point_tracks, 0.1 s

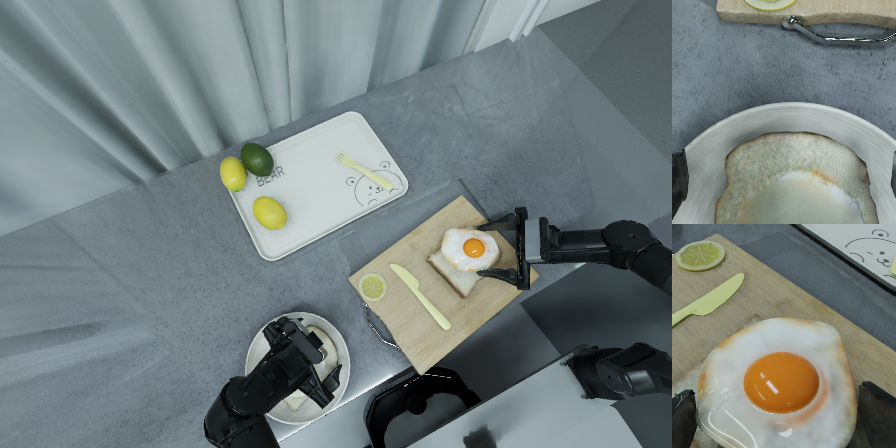R 291 52 715, -82 9 57, 13 -94 33, 85. L -35 219 653, 42 -7 91, 67 70 -25, 99. Camera 763, 0 -35 -94
0: (554.8, 247.1, 0.647)
1: (484.2, 276.4, 0.698)
2: (483.8, 225.3, 0.732)
10: (278.9, 376.5, 0.544)
11: (338.6, 372.8, 0.638)
12: (295.2, 320.7, 0.668)

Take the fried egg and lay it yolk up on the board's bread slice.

0: (552.5, 248.1, 0.658)
1: (483.3, 276.6, 0.708)
2: (482.7, 228.0, 0.743)
10: (278.4, 376.7, 0.545)
11: (337.8, 373.0, 0.639)
12: (294.2, 321.1, 0.669)
